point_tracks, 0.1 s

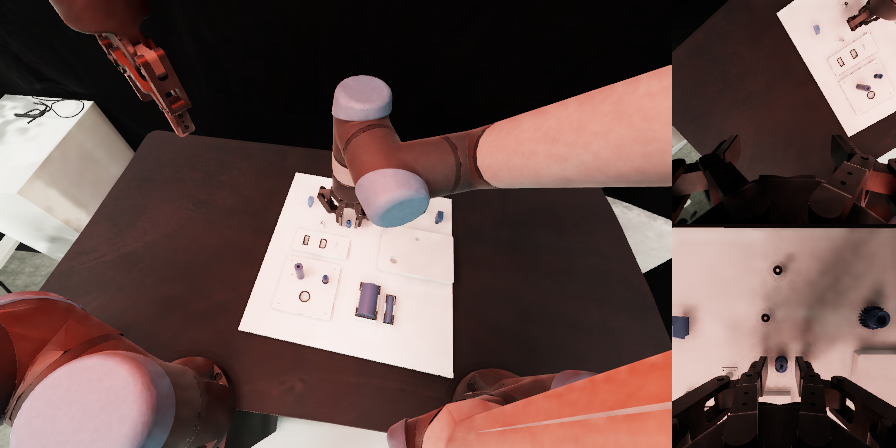R 29 -10 610, -2 53 85, 98 18 -9, 27. L -219 -146 364, -3 50 86, 71 62 -33, 85. Camera 548, 2 -52 -85
0: (353.2, 183.1, 0.508)
1: (338.5, 217.3, 0.612)
2: (360.1, 221.2, 0.607)
10: (101.9, 0.0, 0.260)
11: (187.6, 131.4, 0.347)
12: (145.6, 91.8, 0.381)

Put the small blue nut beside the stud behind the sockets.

0: (353.1, 184.2, 0.510)
1: (339.1, 218.2, 0.614)
2: (359.4, 221.9, 0.610)
10: (101.9, 0.1, 0.260)
11: (187.7, 131.4, 0.347)
12: (145.6, 91.8, 0.381)
